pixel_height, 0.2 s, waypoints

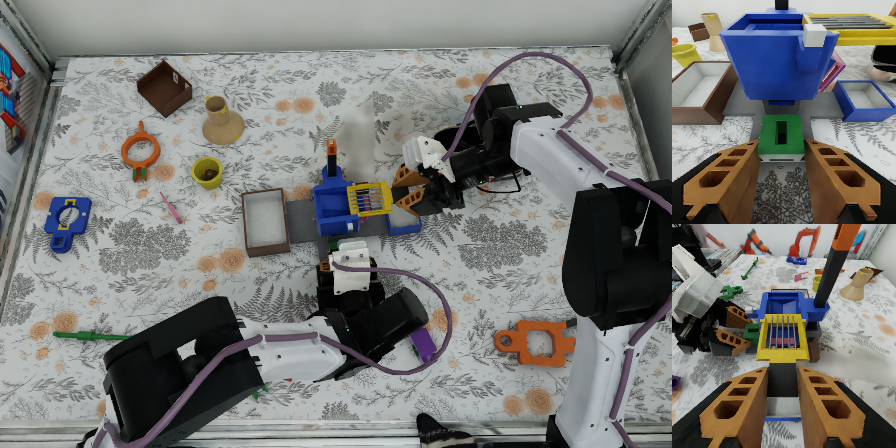R 97 746 393, -85 51 -11, -13 0 99, 25. L 5 819 304, -13 47 87, 99 0 15, 38. Camera 845, -1 91 42, 100 1 0

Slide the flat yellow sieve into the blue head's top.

R388196098499498501489 L344264026500500500488
